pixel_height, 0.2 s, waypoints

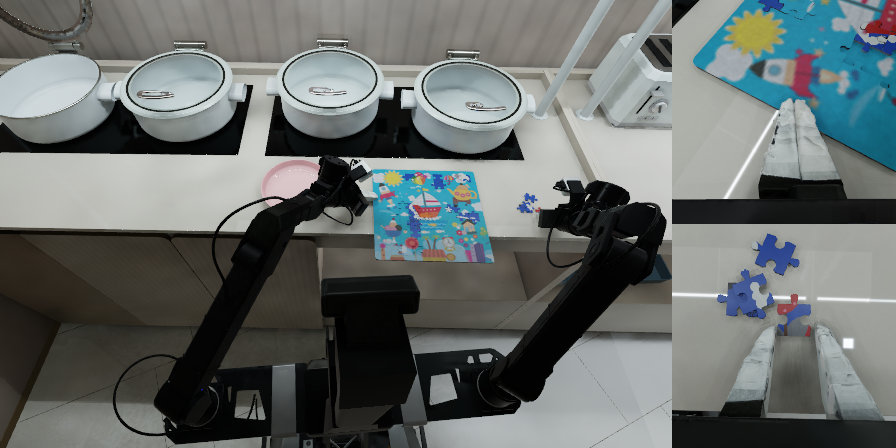R 568 792 547, 1 74 68, 100 0 -1, 32. L 109 794 610, 77 50 40, 46 1 -89, 0. Camera 809, 0 84 55, 100 0 0

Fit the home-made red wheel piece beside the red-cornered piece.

R545215014500499500501 L374196014500500500500
